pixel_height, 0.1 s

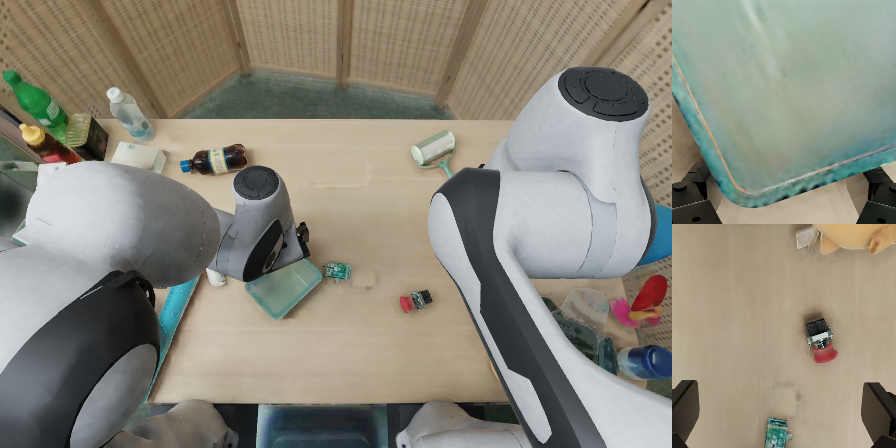R 218 585 215, 1 100 0, -2 0 -100, 85. L -123 866 266, -1 100 -4, -91 -2 -42, 63. Camera 884, 0 93 36, 100 0 0

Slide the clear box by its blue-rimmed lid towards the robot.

L286275029504498500499
